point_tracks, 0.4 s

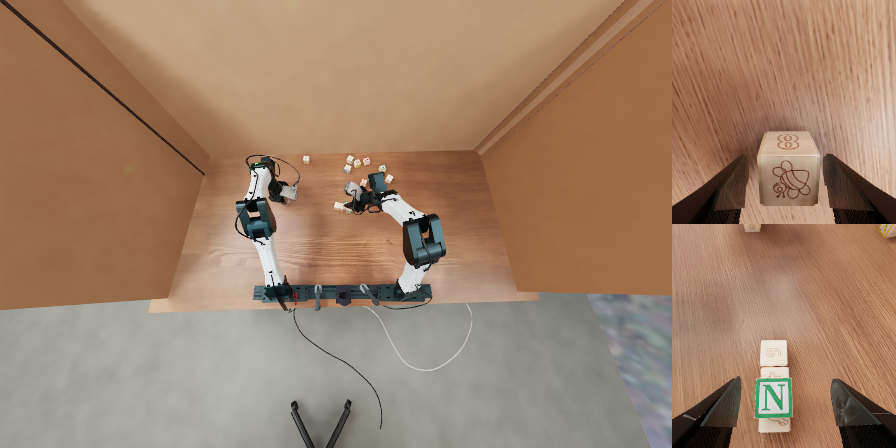R 57 -113 893, -71 -1 70, 31 -90 30, 61. L -262 -129 973, 19 35 92, -23 92 -31, 50. Camera 906, 1 -32 -95
0: (369.0, 198.1, 0.809)
1: (345.4, 207.7, 0.881)
2: (350.4, 192.9, 0.905)
10: (274.1, 186.6, 0.863)
11: (283.3, 205.0, 0.962)
12: (287.5, 193.1, 0.983)

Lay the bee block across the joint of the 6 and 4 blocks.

0: (374.7, 188.1, 0.801)
1: (350.0, 194.5, 0.878)
2: (358.1, 180.8, 0.899)
10: (274.3, 186.9, 0.866)
11: (283.5, 205.4, 0.964)
12: (287.6, 193.7, 0.986)
